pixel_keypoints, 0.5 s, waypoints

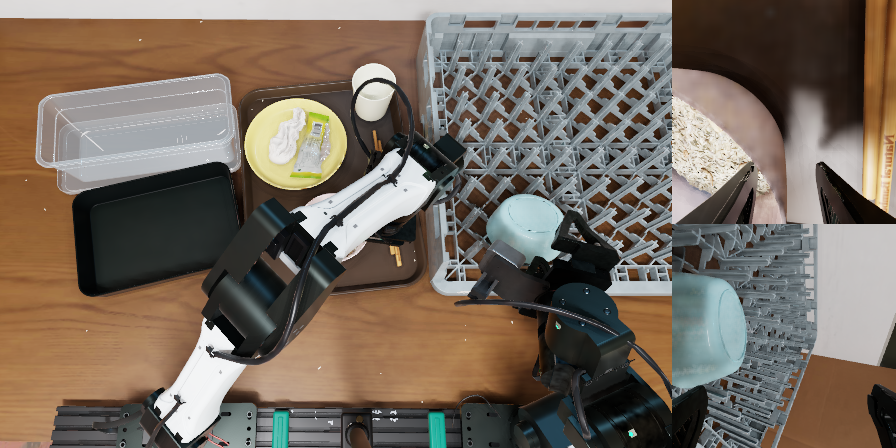R 286 25 614, 23 -72 66, 13 -65 -75, 91. L 51 17 789, -23 32 92, 97 13 20, 34. Camera 786, 0 -32 -95

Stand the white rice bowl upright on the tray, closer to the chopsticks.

R727647500 L569445323564481357528473362
